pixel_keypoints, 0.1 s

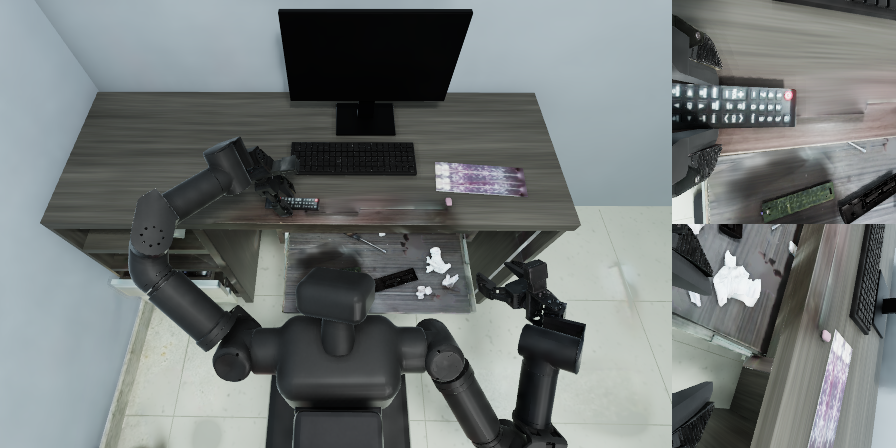R 459 127 1108, -27 -42 87, 94 -33 13, 82. L -144 -64 1198, 41 45 79, -5 88 -47, 43. Camera 1159, 0 -48 -88

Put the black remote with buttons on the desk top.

L436444510455488506458458512
